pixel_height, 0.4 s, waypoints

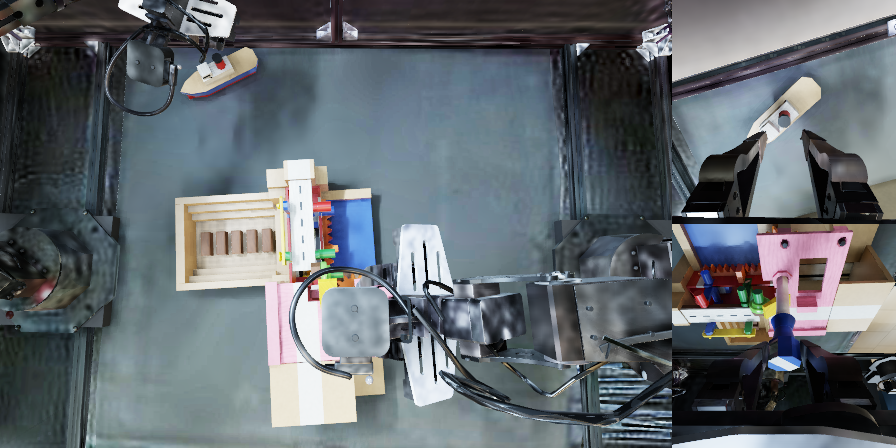R 36 432 -37, -52 85 -3, 4 -2 -100, 30. L -201 576 356, 1 100 8, 96 1 -27, 32. Camera 699, 0 99 12, 100 0 0

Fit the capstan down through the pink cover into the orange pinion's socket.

R368306262500500500470 L207042123500500500501
